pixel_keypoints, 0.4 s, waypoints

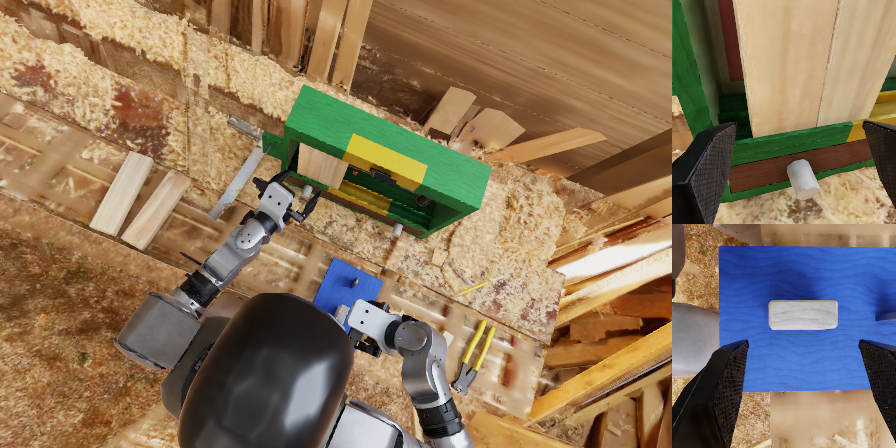R 35 189 767, -60 -2 80, 42 -85 30, 60. L -65 -81 797, 57 -68 46, 79 61 -7, 70. Camera 857, 16 -23 -96

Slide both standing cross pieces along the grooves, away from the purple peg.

R563669500509677499527616501 L428500499485459498446417497
